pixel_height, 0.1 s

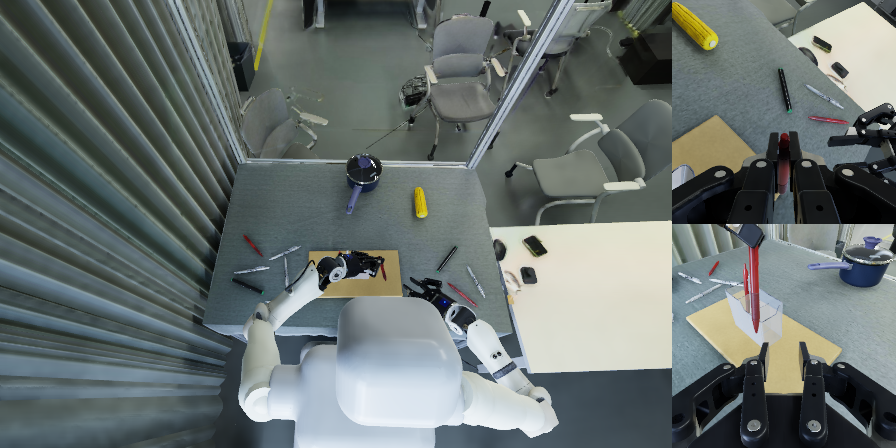R 240 1079 333, -62 41 67, 73 -1 68, 33. L 132 1006 393, 80 51 33, 56 -42 -72, 9. Camera 1259, -1 88 47, 100 2 0

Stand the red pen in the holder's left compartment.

R418285168492500491501 L373256266506500505491
